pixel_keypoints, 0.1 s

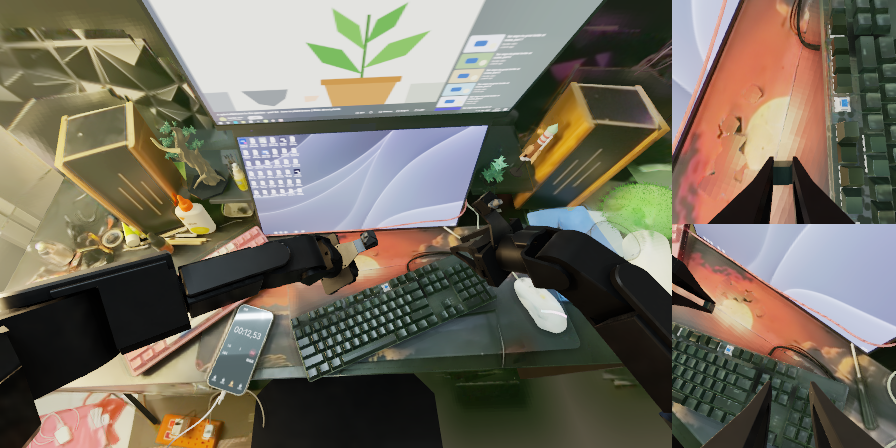R 230 41 547, -43 -4 90, 75 -57 33, 28. L 35 94 645, 51 21 83, 36 83 -43, 14. Base. Camera 655, -1 -51 -86

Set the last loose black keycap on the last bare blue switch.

R690546500615546499633521502 L497570459529585469523567464
